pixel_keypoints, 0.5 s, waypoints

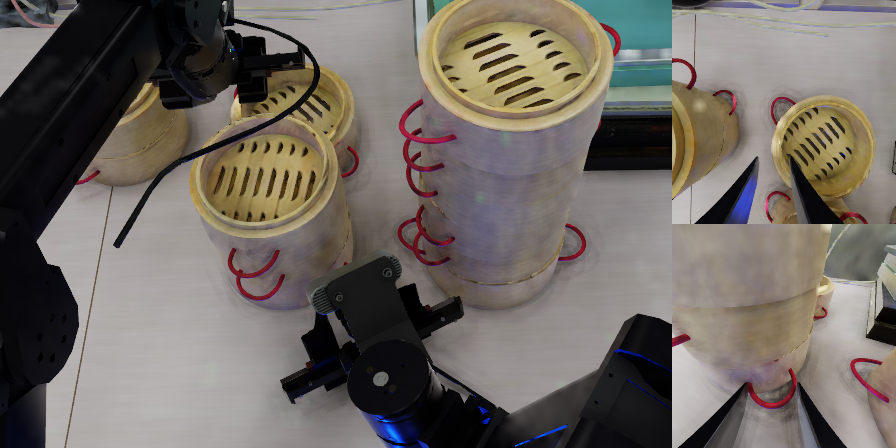R 6 66 778, -37 -58 72, 90 -41 13, 41. L -109 -131 826, 7 11 99, 100 -8 -6, 30. Camera 725, -9 -50 -86

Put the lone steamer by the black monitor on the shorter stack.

R560740500481621501531586499 L375291554425337546374343546
